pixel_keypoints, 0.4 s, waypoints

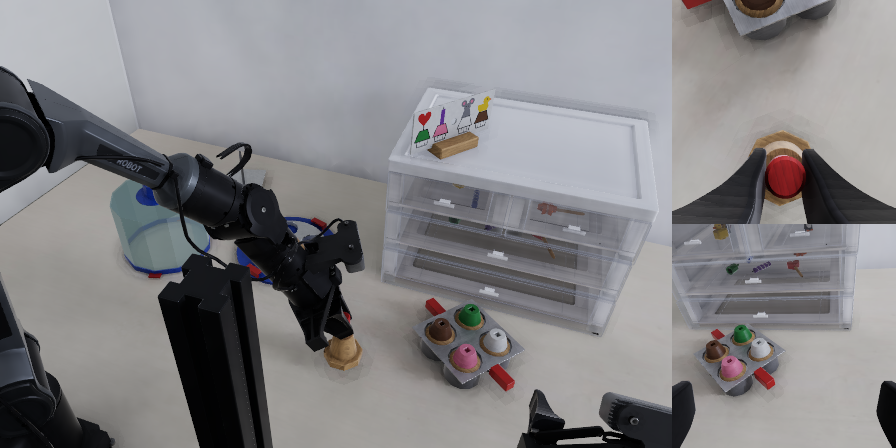R 242 182 530, 13 -32 94, 97 22 -6, 98. L 9 130 745, 50 65 57, 7 63 -77, 18. Camera 657, 0 -78 -62

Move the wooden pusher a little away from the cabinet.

R804900500 L443607473494708471494678466
